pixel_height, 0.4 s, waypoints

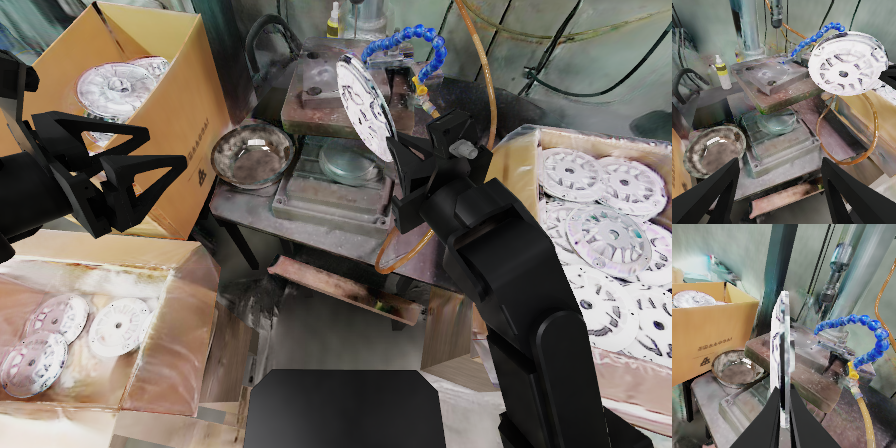R 68 248 254, -44 5 90, 86 -24 44, 6. L -189 230 224, 58 34 74, 79 1 -62, 63. Base. Camera 668, 0 86 51, 100 0 0

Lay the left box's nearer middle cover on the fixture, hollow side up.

R389139418511504474494 L135156434499496502501 B500500501
